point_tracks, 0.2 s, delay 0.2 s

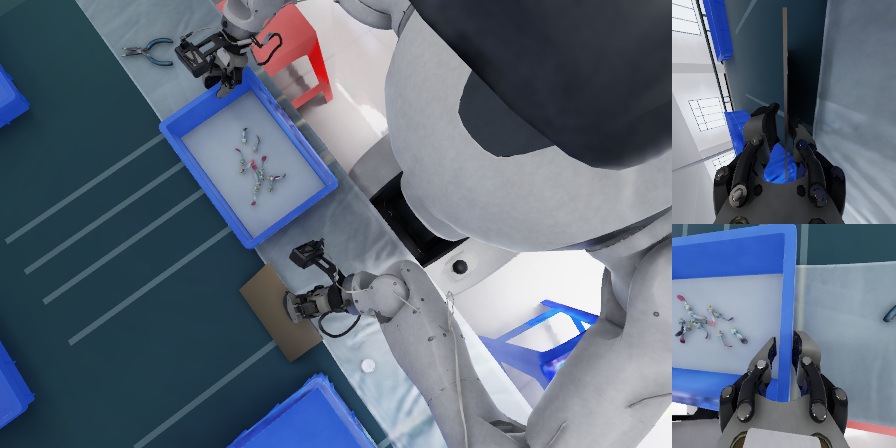R -270 -302 912, -48 62 62, -64 -73 23, 21. L -92 168 831, -82 23 53, 48 -23 84, 11. Camera 915, 0 -15 -99
0: (234.4, 44.0, 0.837)
1: (222.6, 97.4, 0.907)
2: (212.2, 85.4, 0.916)
10: (339.4, 297.4, 0.768)
11: (296.1, 302.0, 0.844)
12: (287.5, 308.1, 0.818)

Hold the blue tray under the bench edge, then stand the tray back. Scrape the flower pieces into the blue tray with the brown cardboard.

0: (234.0, 43.8, 0.837)
1: (226.5, 102.1, 0.903)
2: (207.7, 80.4, 0.920)
10: (339.7, 296.9, 0.769)
11: (306.0, 295.1, 0.876)
12: (277.0, 315.3, 0.788)
